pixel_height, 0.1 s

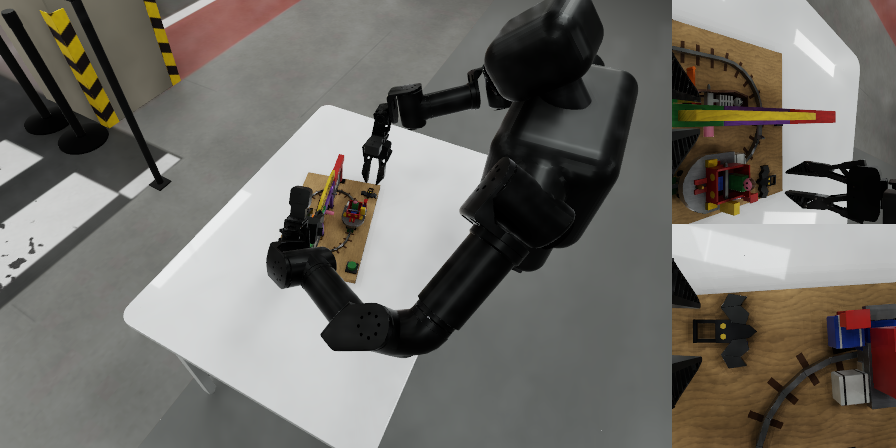R 130 1025 1027, -8 97 -24, -94 0 33, 32. L -57 891 766, 21 51 84, 97 1 -25, 17. Camera 1082, 0 78 63, 100 0 0

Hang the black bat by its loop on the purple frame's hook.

R372184050500500500499 L315213191500500500501
